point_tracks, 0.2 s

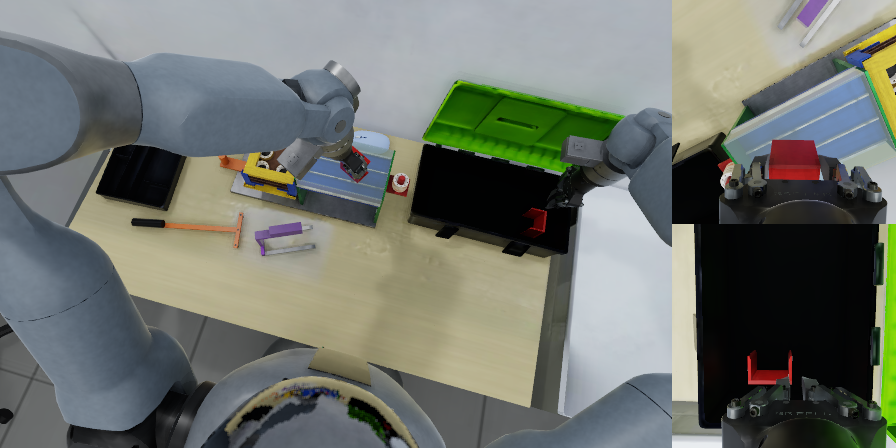R 508 -48 915, 0 31 95, 27 -92 30, 14. L 28 -121 806, 18 12 98, -71 -67 22, 54. Camera 948, 0 -31 -95
0: (579.5, 183.2, 0.801)
1: (548.4, 210.2, 0.910)
2: (549.9, 197.5, 0.920)
10: (339.1, 148.6, 0.689)
11: (336.6, 155.3, 0.814)
12: (362.0, 177.6, 0.798)

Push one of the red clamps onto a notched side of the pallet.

0: (579.5, 183.1, 0.801)
1: (548.5, 210.3, 0.910)
2: (550.0, 197.4, 0.920)
10: (339.1, 148.6, 0.689)
11: (343.6, 161.5, 0.810)
12: (354.7, 171.3, 0.803)
